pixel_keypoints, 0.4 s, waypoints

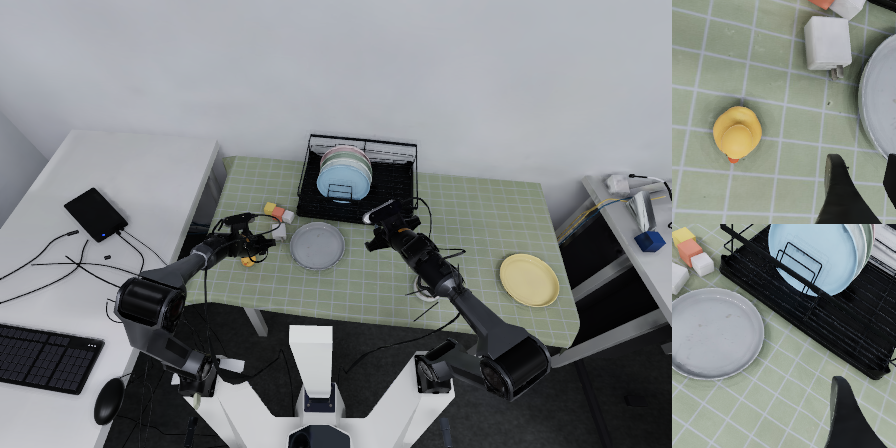R 125 4 937, -22 -24 95, 88 -47 9, 33. L -224 68 1070, 20 10 97, 97 -16 -19, 26. Camera 1073, 2 -54 -84

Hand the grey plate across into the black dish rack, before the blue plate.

R530456512507469509519453514 L429499608453524578443529578
